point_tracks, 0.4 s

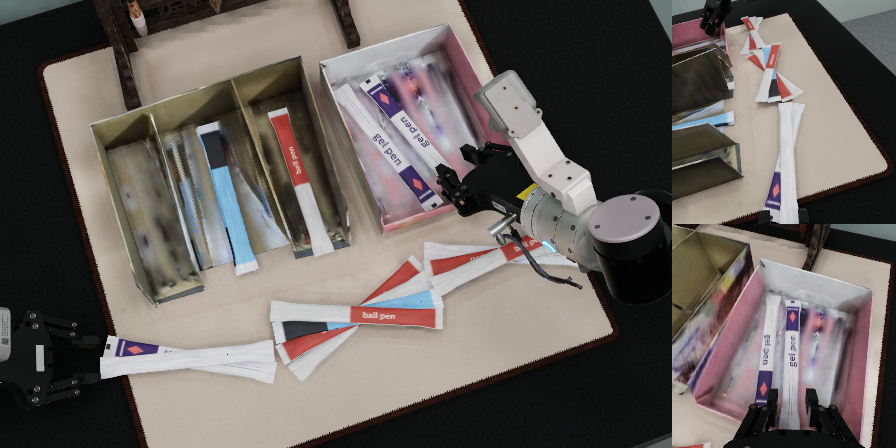R 128 -63 1019, -47 -34 82, 78 -59 21, 28. L -246 134 963, 76 9 64, 10 96 -26, 28. Camera 1000, 0 -33 -95
0: (530.7, 200.2, 0.921)
1: (440.6, 177.1, 1.014)
2: (475.1, 150.9, 1.024)
10: (-34.8, 359.8, 0.886)
11: (88.0, 384.3, 0.957)
12: (86.2, 336.0, 0.970)

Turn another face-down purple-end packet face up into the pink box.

0: (581.3, 220.6, 0.888)
1: (478.2, 190.5, 0.975)
2: (512.7, 161.3, 0.985)
10: (-18.9, 364.6, 0.901)
11: (100.7, 389.1, 0.972)
12: (99.0, 341.7, 0.985)
